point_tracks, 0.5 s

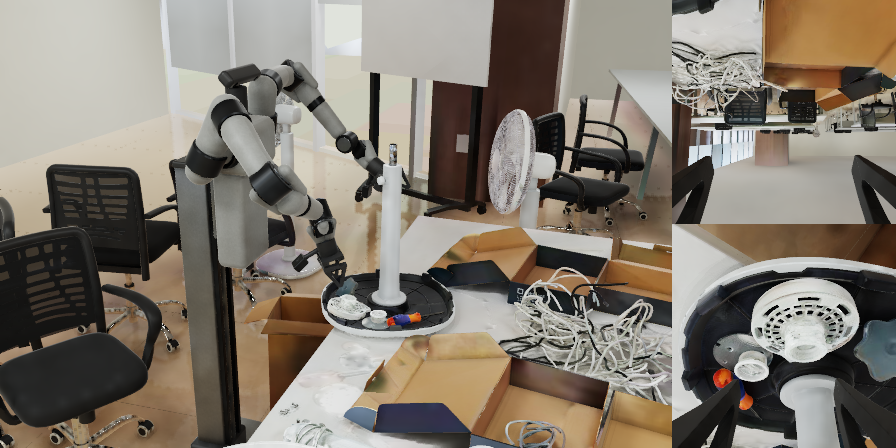R 4 160 1982, 27 88 39, -23 -34 91, 59. L 216 -112 2223, 75 65 -12, 41 -31 86, 89. Camera 965, 0 -94 -34
0: (325.9, 243.2, 1.935)
1: (340.5, 284.9, 1.946)
2: (334.1, 273.6, 2.018)
10: (374.5, 165.6, 2.237)
11: (407.7, 185.0, 2.270)
12: (396.8, 194.0, 2.176)

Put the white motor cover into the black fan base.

0: (323.2, 242.2, 1.922)
1: (338.0, 284.2, 1.933)
2: (331.5, 272.9, 2.006)
10: (374.5, 165.7, 2.237)
11: (407.7, 185.0, 2.270)
12: (396.7, 194.1, 2.176)
